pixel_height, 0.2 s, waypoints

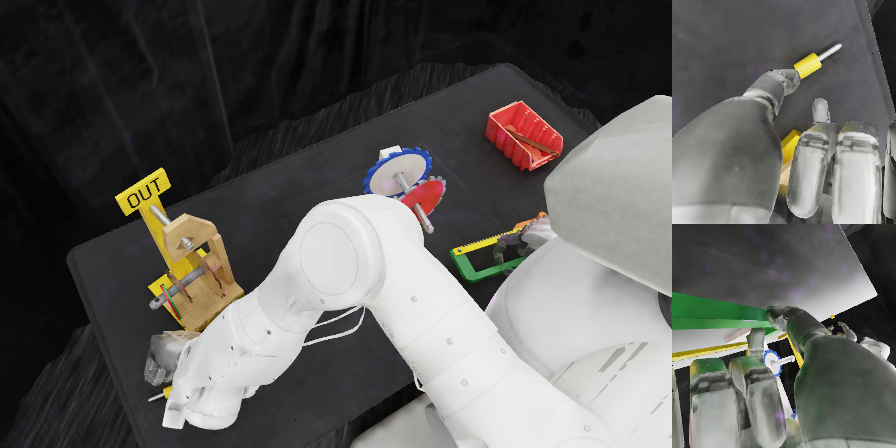R 339 910 516, -56 82 -10, 45 20 -87, 11, tips -40 -85 194, -40 -103 195, -24 -78 98, -3 -82 92, 18 -87 80. L -267 903 288, -43 88 -21, -61 -11 78, 26, tips -45 75 197, -44 108 196, -25 75 101, -5 77 96, 15 81 86. Camera 960, 1 83 56, 100 -1 0

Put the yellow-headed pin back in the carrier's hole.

R503267050499500500489t500500500 L178383032482526506502t500501500i500500500r500500500
